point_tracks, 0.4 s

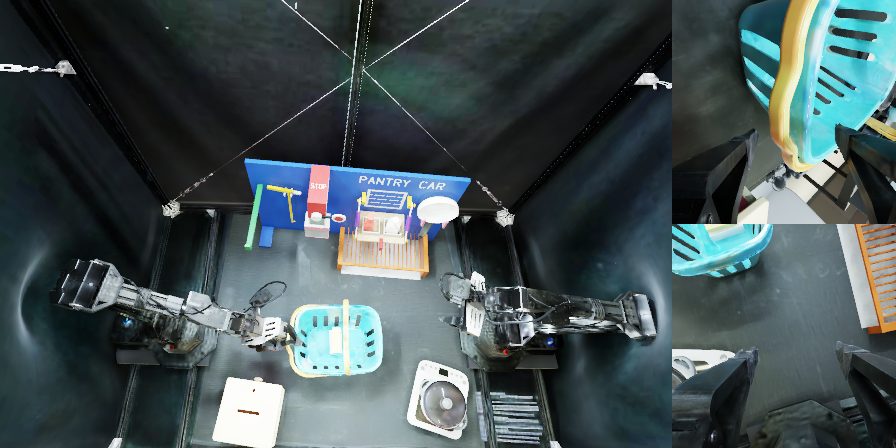R 282 216 1025, -58 23 78, 26 -86 45, 60. L -126 332 1073, 67 42 61, 74 -35 -57, 60. Camera 1244, 5 -44 -89
0: (484.2, 303.5, 0.931)
1: (441.7, 321.4, 1.007)
2: (446.0, 292.5, 1.042)
10: (255.1, 334.8, 0.999)
11: (300.1, 343.0, 1.050)
12: (280.4, 347.9, 1.096)

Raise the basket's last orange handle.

0: (484.2, 303.5, 0.931)
1: (441.7, 321.5, 1.007)
2: (446.0, 292.5, 1.042)
10: (258.6, 336.3, 1.006)
11: (303.1, 344.6, 1.058)
12: (282.9, 349.1, 1.104)
